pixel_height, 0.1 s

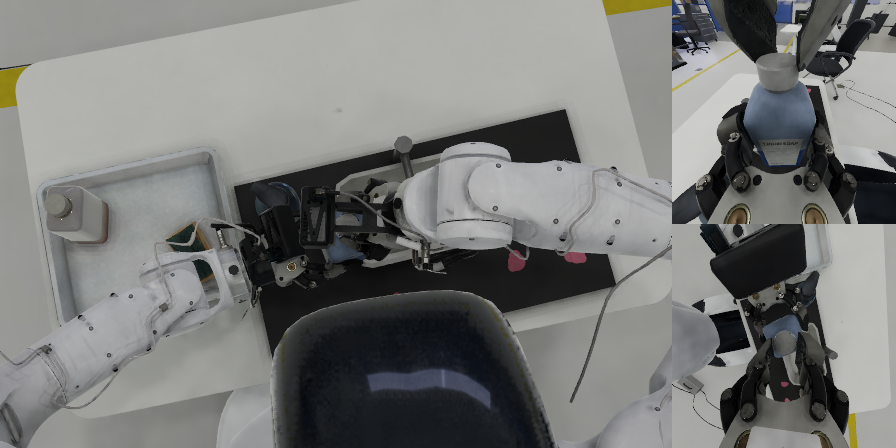R 16 1058 160, -54 84 1, 3 1 100, 32. L 14 1134 159, 93 10 35, 35 -1 -94, 72. Camera 1348, 0 99 15, 100 0 0

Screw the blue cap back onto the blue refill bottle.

R347226290500513500468 L346235215500486499460
